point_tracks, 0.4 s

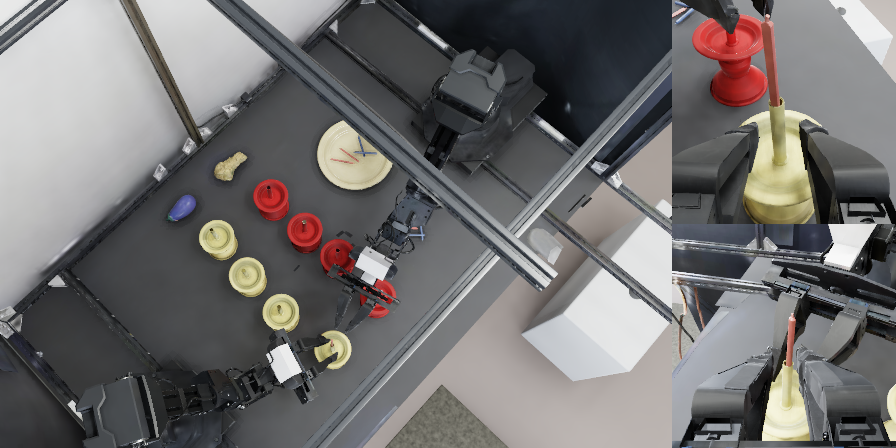R 12 197 1291, -50 87 -4, -86 -49 14, 15. L -14 250 1342, 82 -31 47, 47 84 -26, 25. Camera 1462, 0 -29 -96
0: (373.2, 272.0, 1.296)
1: (350.1, 330.6, 1.289)
2: (334.6, 321.4, 1.294)
10: (277.3, 373.8, 1.285)
11: (334.3, 358.8, 1.336)
12: (323.7, 338.7, 1.347)

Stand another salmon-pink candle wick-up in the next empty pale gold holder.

0: (402.2, 225.5, 1.288)
1: (380.3, 283.1, 1.305)
2: (367.5, 277.0, 1.301)
10: (251.5, 379.1, 1.265)
11: (309.7, 361.5, 1.317)
12: (298.4, 341.4, 1.328)
